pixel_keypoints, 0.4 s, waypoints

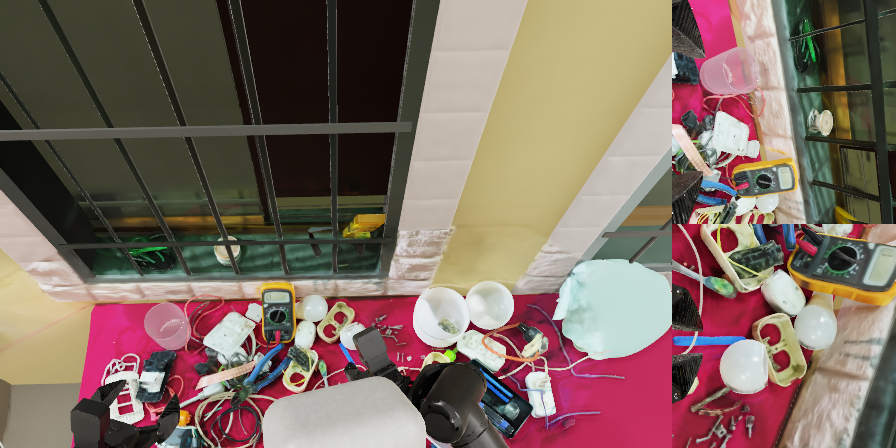R 45 292 1283, -27 -7 96, 88 -41 22, 18. L -329 290 1096, 22 -44 87, 97 23 -13, 92. Camera 1334, -1 -47 -88

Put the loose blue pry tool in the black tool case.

R532733548508711545521701543
